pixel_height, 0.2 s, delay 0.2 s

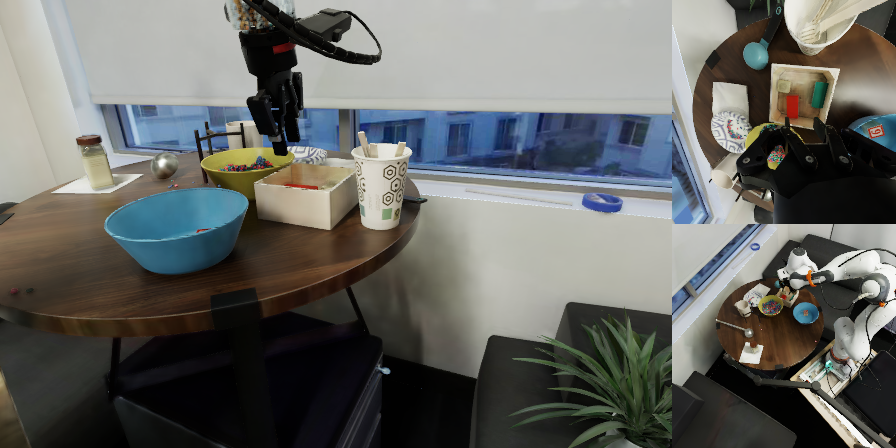R -82 134 610, 8 98 19, -31 20 -93, 48. Camera 253, -1 42 91, 100 3 0

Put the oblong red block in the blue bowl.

R291151102501498502499
